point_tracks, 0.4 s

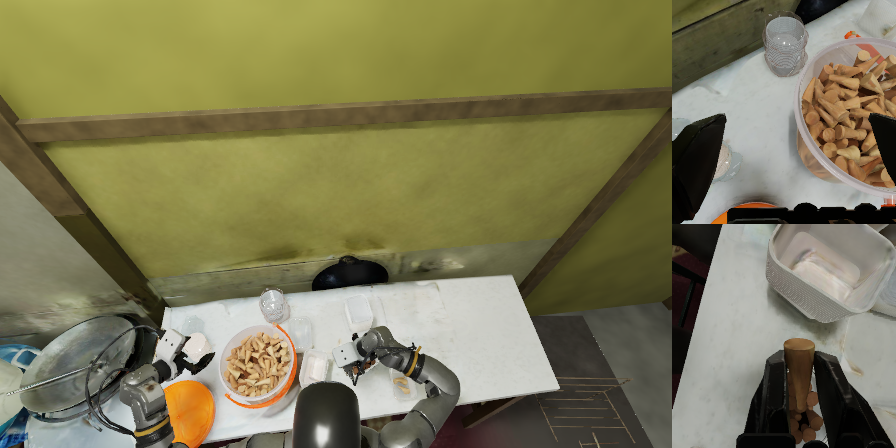R 27 400 936, -47 63 62, -37 -78 51, 15. L -353 318 838, 40 -15 90, 88 34 -33, 82. Camera 1132, 1 -66 -75
0: (367.6, 346.3, 0.862)
1: (347.9, 369.0, 0.927)
2: (343.2, 356.9, 0.945)
10: (157.1, 373.5, 0.730)
11: (213.8, 356.8, 0.821)
12: (184.6, 338.3, 0.855)

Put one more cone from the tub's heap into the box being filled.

0: (405.2, 362.0, 0.892)
1: (380.7, 379.8, 0.960)
2: (379.8, 372.7, 0.974)
10: (157.1, 373.5, 0.729)
11: (213.8, 356.8, 0.821)
12: (184.6, 338.2, 0.855)
